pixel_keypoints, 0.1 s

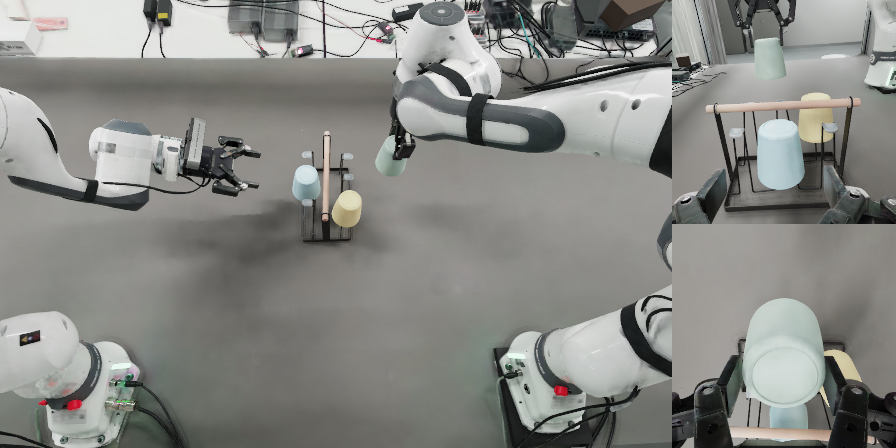R 138 -182 929, -7 41 91, 6 91 -41, 58. L -188 -130 973, 94 11 31, 2 92 -40, 79. Camera 1029, 2 -40 -92

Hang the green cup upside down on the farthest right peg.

R551319506543361498544382515 L372409500422446501425397498
